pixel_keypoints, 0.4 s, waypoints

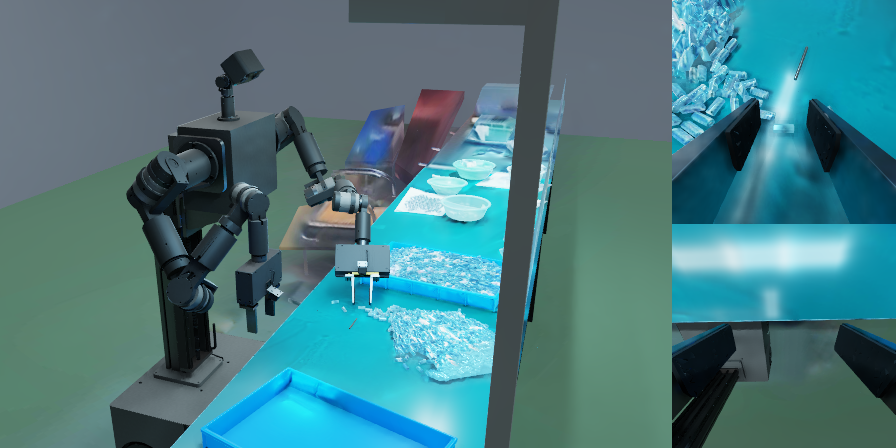R -185 235 1587, -1 94 34, -35 31 -88, 86. L 73 213 1799, -3 91 -42, -100 -1 4, 39. Camera 846, 0 -94 -34

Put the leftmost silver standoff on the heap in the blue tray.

R424575500435627500416656500 L526555500517614501535615501
